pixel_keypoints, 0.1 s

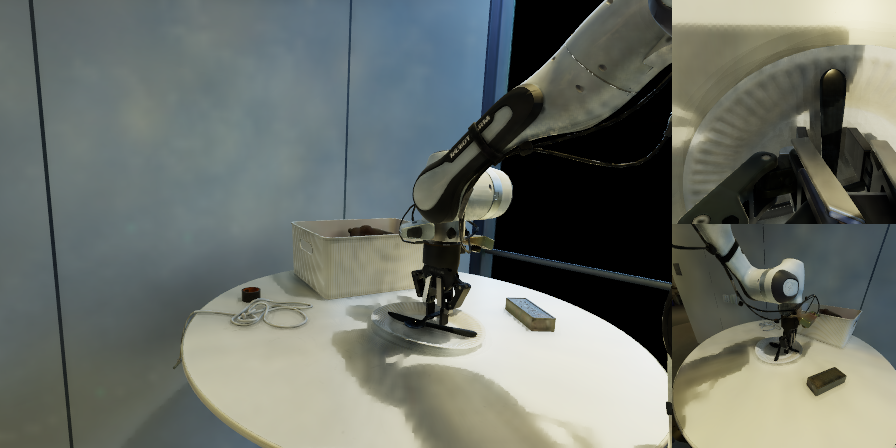R 216 198 792, -3 99 15, 59 13 -80, 32. Camera 322, 2 -99 -15

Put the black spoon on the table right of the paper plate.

R604554502592630499609641505
